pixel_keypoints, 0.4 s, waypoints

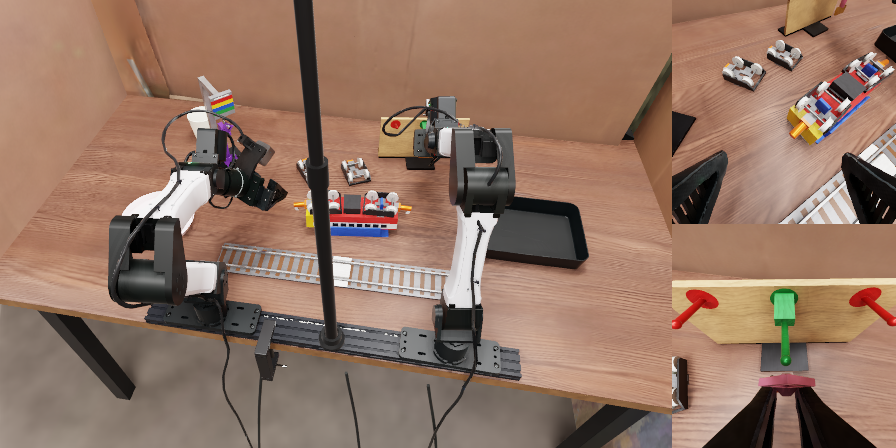R 242 -210 1235, 3 -15 99, 100 2 -2, 13. L -152 -86 1085, 58 0 81, 73 43 -53, 84. Camera 919, 0 -66 -75

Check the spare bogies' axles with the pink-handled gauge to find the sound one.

R601380499588381499596381500 L381439477441465454422424464
